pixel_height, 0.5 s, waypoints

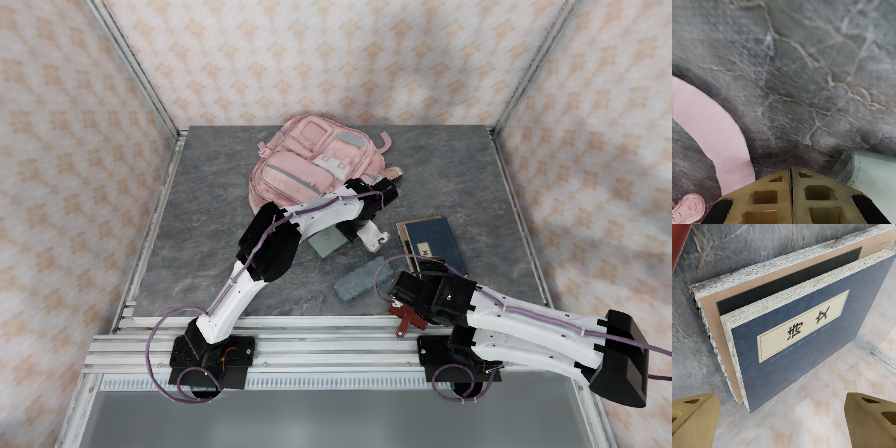R 250 771 284, 26 71 65, -19 -63 76, 62. L 42 836 456, -11 96 25, -65 12 -75, 0. Camera 849, 0 87 49, 100 0 0

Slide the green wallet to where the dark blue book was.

R435267123473475508523 L337238013486498509500
